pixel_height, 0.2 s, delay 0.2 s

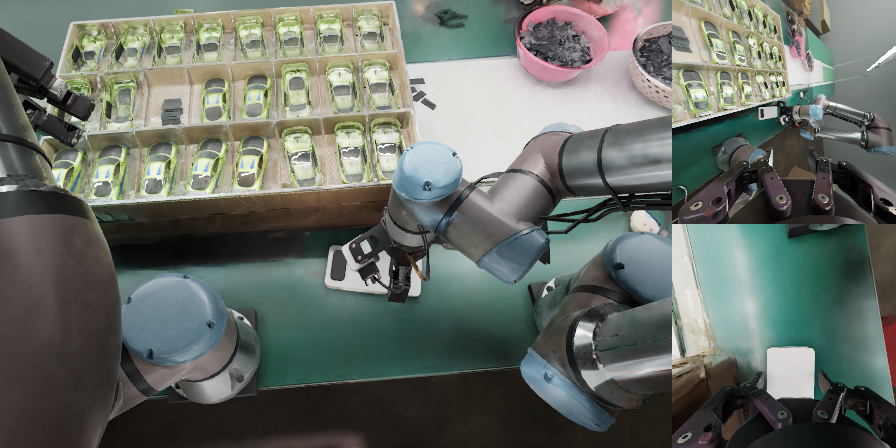R 91 769 318, -4 100 0, -12 0 -99, 87. L -274 383 325, 77 62 -16, 60 -79 -12, 60. Camera 788, -1 88 47, 100 1 0

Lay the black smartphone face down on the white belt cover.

R402258110500500500501 L077123405500500500501
